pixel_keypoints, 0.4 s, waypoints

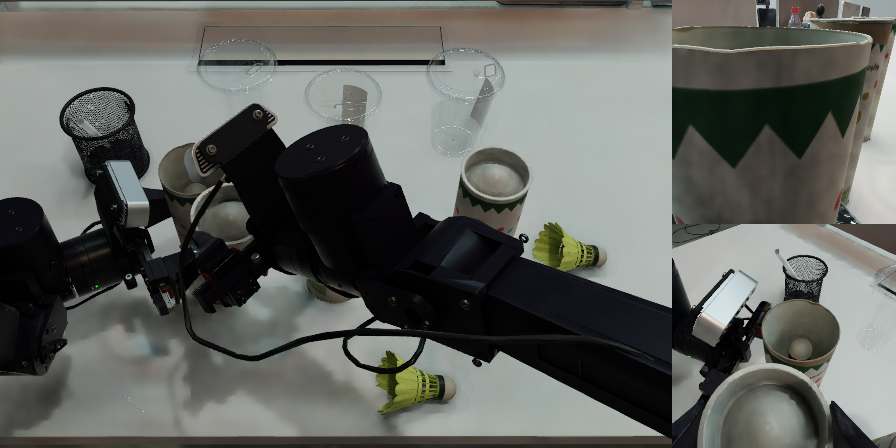R -91 -9 605, -66 -18 73, 66 -60 44, 65. L -133 -5 730, 88 -35 31, 47 72 -52, 65. Camera 702, -1 -59 -81

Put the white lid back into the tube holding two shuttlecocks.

R427390529334395546372354515 L261555501381516515366470486
